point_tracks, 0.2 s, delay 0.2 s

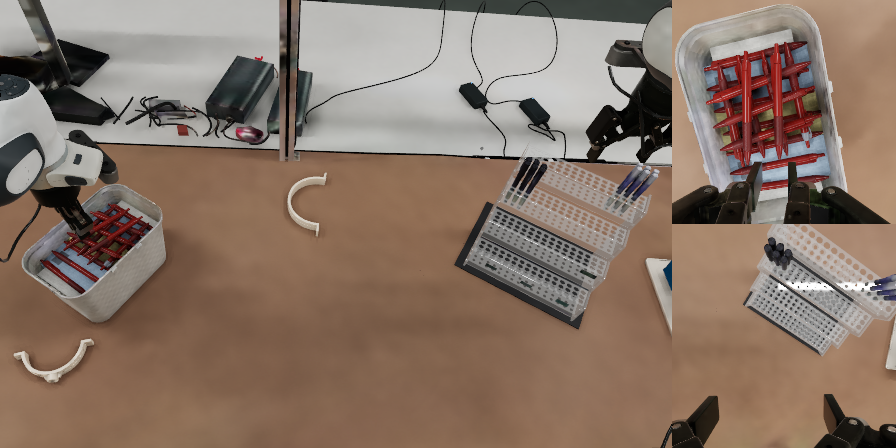R 475 -110 879, -9 61 79, 99 -1 12, 87. L -494 8 992, -10 56 82, 73 60 -33, 25. Camera 1097, 9 -57 -82
0: (655.7, 103.5, 0.785)
1: (585.8, 159.5, 0.873)
2: (644.1, 159.6, 0.886)
10: (57.3, 189.5, 0.894)
11: (85.5, 235.3, 0.985)
12: (72.4, 221.1, 1.000)

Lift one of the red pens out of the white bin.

10: (87.9, 186.4, 0.945)
11: (112.2, 230.4, 1.035)
12: (99.0, 217.2, 1.050)
